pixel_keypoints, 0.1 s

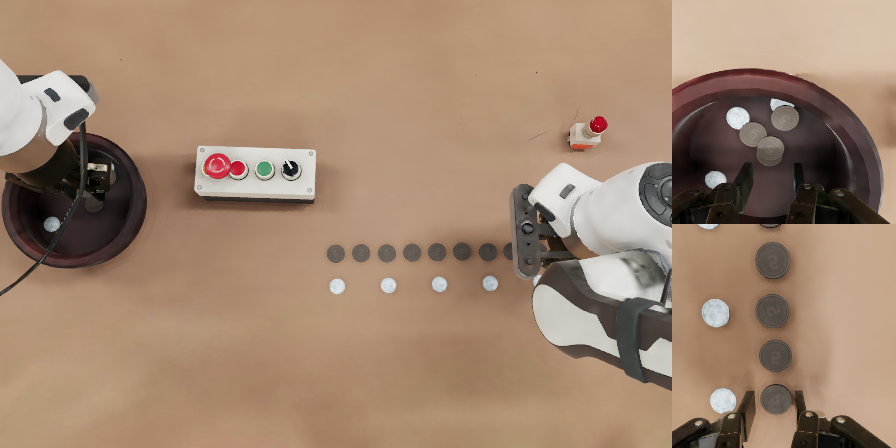R 319 40 888, -2 19 98, -2 -98 18, 37. L -367 -47 835, 0 30 95, 100 -1 0, 38. Camera 892, 2 -18 -98

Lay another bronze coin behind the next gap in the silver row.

R737520500705568500702509501 L216415525274454525233455523
